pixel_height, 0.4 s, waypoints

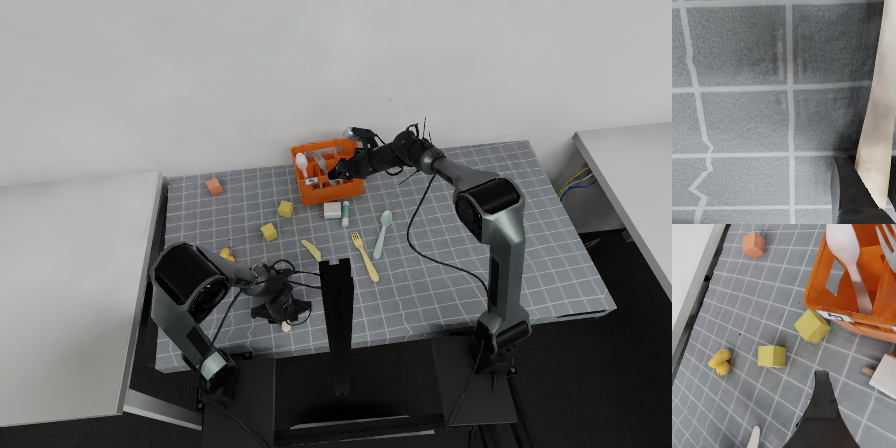R -11 780 644, -74 64 20, 65 60 47, 40. L -146 951 319, 0 100 1, 99 0 11, 19. Camera 970, -2 85 53, 100 2 0

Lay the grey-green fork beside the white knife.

R331163186554486496500 L285319017500501500481
